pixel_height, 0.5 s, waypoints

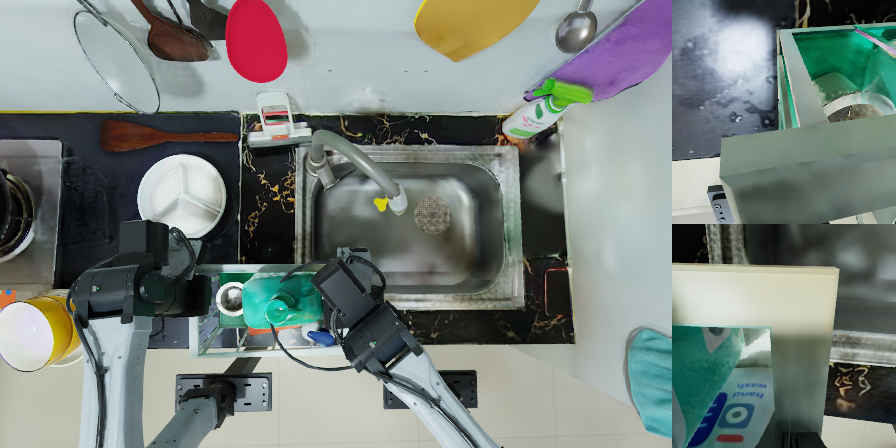R 32 719 -81, -16 98 8, 99 16 4, 2. L -235 707 -78, 11 98 -15, 99 -11 1, 3. Camera 873, 2 100 8, 100 -2 0

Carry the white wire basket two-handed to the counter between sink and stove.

R306298144495504492498 L164292150494503489497
